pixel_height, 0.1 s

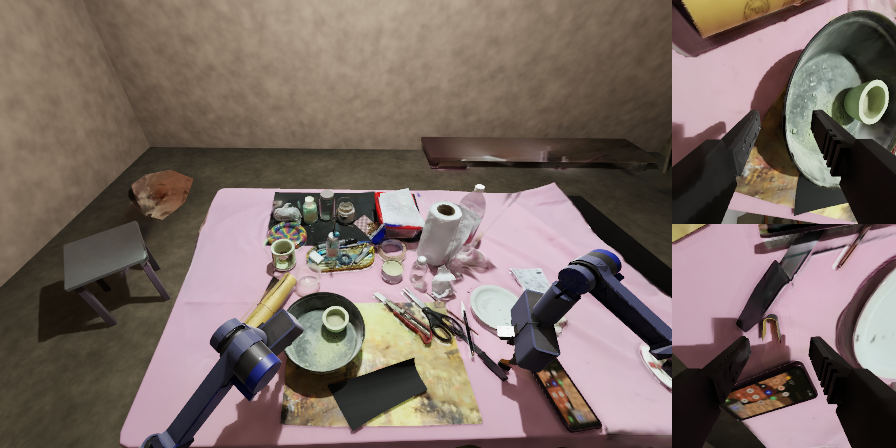R 435 705 327, 1 100 1, 32 -1 95, 44. L -129 680 320, 11 92 36, 75 -32 58, 38. Base. Camera 766, 0 66 75, 100 0 0

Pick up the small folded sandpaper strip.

R513352059499498500495 L281349083500500500499
